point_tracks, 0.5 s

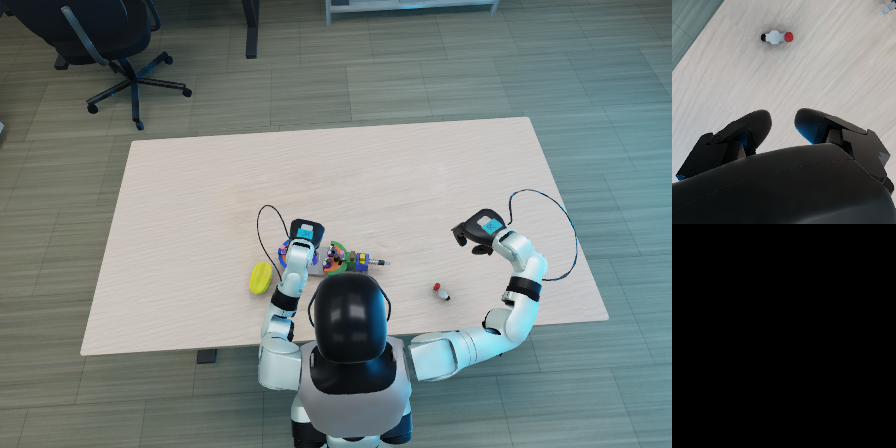R 334 56 965, 2 48 88, -75 -57 33, 20, tips -11 68 125, -10 95 123, -47 42 56. L -66 70 1040, 0 49 87, 40 -80 45, 10, tips 9 72 124, 9 90 127, 46 40 54. Camera 1105, -2 -47 -88
0: (484.3, 223.4, 0.860)
1: (475.8, 251.2, 0.959)
2: (462.1, 241.8, 0.972)
3: (-0.011, 0.068, 0.125)
4: (-0.010, 0.095, 0.123)
5: (-0.047, 0.042, 0.056)
10: (308.6, 228.5, 0.936)
11: (313.9, 245.3, 1.047)
12: (309.1, 254.5, 1.033)
13: (0.009, 0.072, 0.124)
14: (0.009, 0.090, 0.127)
15: (0.046, 0.040, 0.054)

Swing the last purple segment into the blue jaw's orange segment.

0: (484.4, 223.5, 0.860)
1: (476.9, 252.0, 0.958)
2: (461.0, 241.0, 0.973)
3: (-0.010, 0.069, 0.125)
4: (-0.009, 0.094, 0.123)
5: (-0.047, 0.042, 0.055)
10: (296.5, 218.9, 0.972)
11: (302.3, 236.4, 1.082)
12: (300.0, 242.5, 1.073)
